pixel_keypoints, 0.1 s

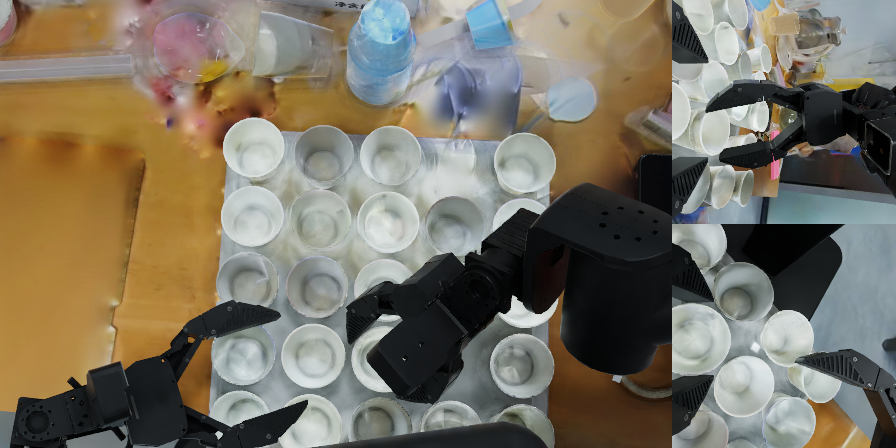R 48 143 971, -35 47 81, -66 -73 14, 70. L -42 135 935, 92 -25 29, 31 93 -17, 85. Camera 1060, 0 -18 -98

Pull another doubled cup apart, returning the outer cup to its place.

R595638499572748500520662498 L342755500475779500441623500
